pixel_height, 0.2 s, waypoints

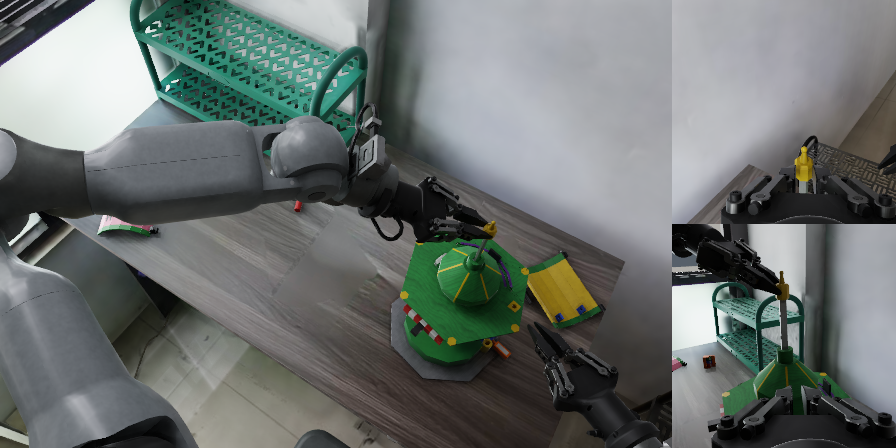R 286 744 274, -39 26 89, 92 0 40, 12. L 213 669 393, 88 47 -4, -6 1 -100, 18. Camera 1073, 0 86 52, 100 0 0

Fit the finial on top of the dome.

R535329329500500500501 L484232398500500500482
